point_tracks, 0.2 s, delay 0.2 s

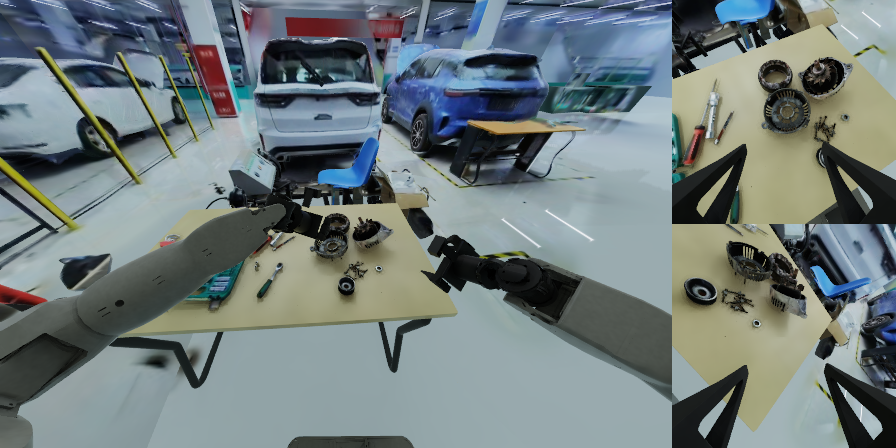R 274 99 532, -29 -3 96, 56 -82 15, 89. L -68 11 599, 27 17 95, 91 26 -31, 89. Base. Camera 616, 0 -77 -64
0: (475.5, 270.0, 0.417)
1: (423.7, 275.5, 0.524)
2: (442.1, 242.9, 0.540)
10: (296.8, 220.3, 0.485)
11: (330.0, 232.1, 0.582)
12: (299.9, 222.9, 0.616)
base: (0.000, 0.000, 0.000)

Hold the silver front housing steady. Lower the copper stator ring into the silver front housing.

10: (296.9, 220.3, 0.485)
11: (330.0, 232.1, 0.582)
12: (299.9, 222.9, 0.616)
base: (0.020, 0.001, 0.000)
